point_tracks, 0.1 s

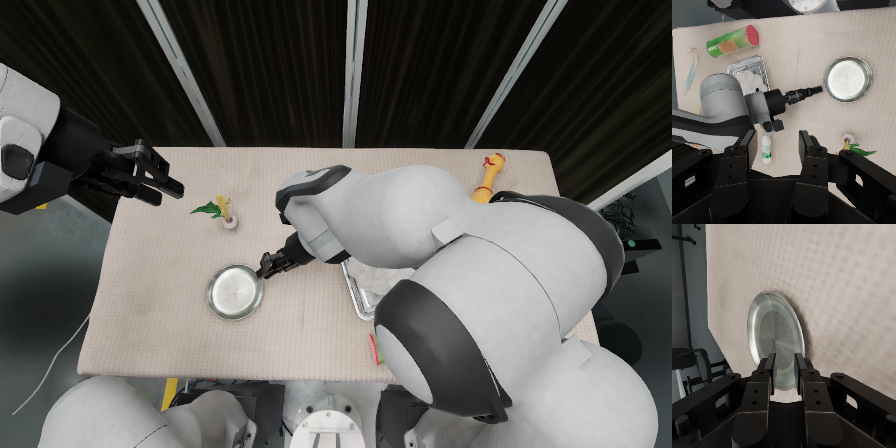R -167 116 860, -73 51 45, 57 9 82, 18. L -248 -46 509, 45 34 82, -89 22 40, 38. Camera 893, 1 -39 -92
0: (300.8, 248.5, 0.806)
1: (260.4, 272.6, 0.845)
2: (271.8, 272.3, 0.875)
10: (70.5, 148.0, 0.410)
11: (146.7, 196.6, 0.520)
12: (175.1, 186.4, 0.497)

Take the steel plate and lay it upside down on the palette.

0: (300.6, 248.9, 0.807)
1: (260.1, 272.9, 0.846)
2: (271.8, 272.6, 0.877)
10: (70.2, 148.1, 0.409)
11: (146.5, 196.7, 0.520)
12: (174.9, 186.5, 0.497)
